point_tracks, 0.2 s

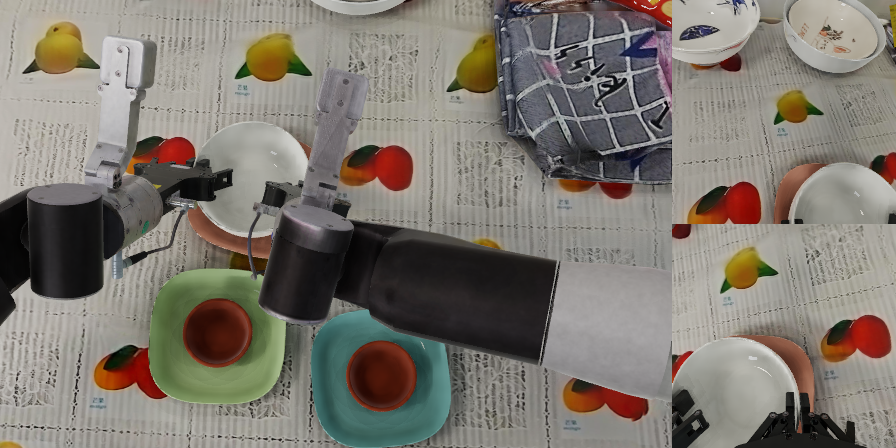R -32 -34 956, -2 -27 96, 96 25 9, 5. L -149 -60 960, 28 -30 91, 96 15 -24, 5. Camera 981, 0 -28 -96
0: (304.8, 221.7, 0.841)
1: (294.6, 189.1, 0.955)
2: (317.2, 195.1, 0.958)
10: (144.0, 199.2, 0.851)
11: (207.9, 170.1, 0.957)
12: (186.7, 166.9, 0.963)

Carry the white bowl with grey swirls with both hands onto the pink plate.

0: (305.3, 224.5, 0.848)
1: (297.9, 192.2, 0.963)
2: (315.9, 196.9, 0.965)
10: (146.3, 202.8, 0.860)
11: (207.1, 173.8, 0.967)
12: (190.1, 171.2, 0.972)
